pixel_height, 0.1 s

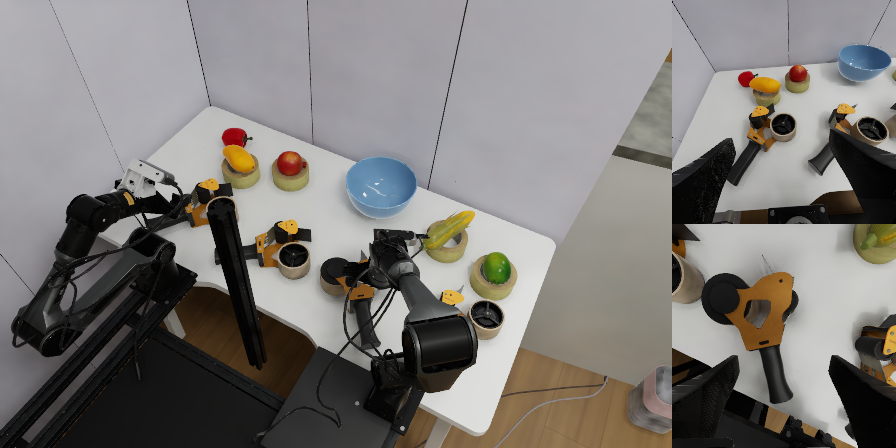R 100 998 644, -1 95 31, 100 3 -8, 96. L -376 881 816, 39 53 75, 88 2 -47, 100. Camera 1144, 0 77 63, 100 -1 0

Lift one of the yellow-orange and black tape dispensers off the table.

R371282135497494499499
